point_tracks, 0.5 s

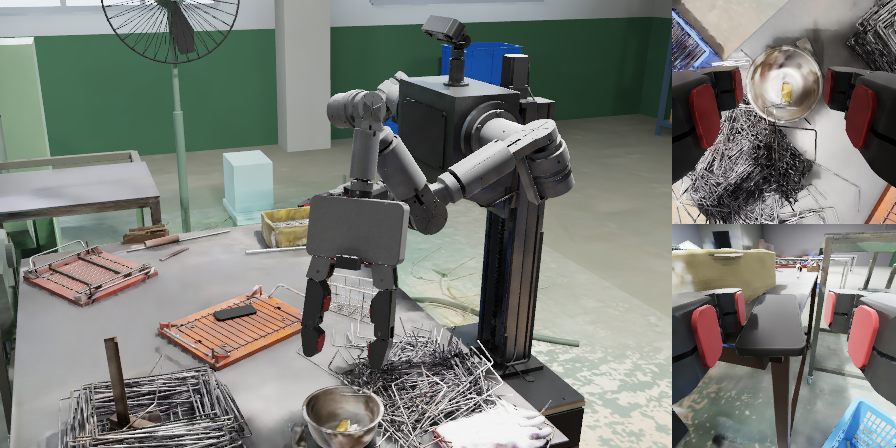R -85 -38 2553, -81 32 -49, -58 -27 77, 106. L 16 237 1326, -10 99 5, -93 -11 36, 106. Camera 859, 0 -94 -34
0: (339.4, 202.8, 2.612)
1: (322.1, 218.0, 2.504)
2: (302.3, 208.9, 2.601)
10: (351.8, 288.6, 1.320)
11: (313.6, 347.4, 1.349)
12: (377.5, 359.7, 1.303)

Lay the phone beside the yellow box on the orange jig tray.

0: (339.4, 204.0, 2.613)
1: (322.1, 219.2, 2.506)
2: (302.4, 210.3, 2.603)
10: (351.8, 288.7, 1.320)
11: (313.7, 347.5, 1.349)
12: (377.5, 359.7, 1.303)
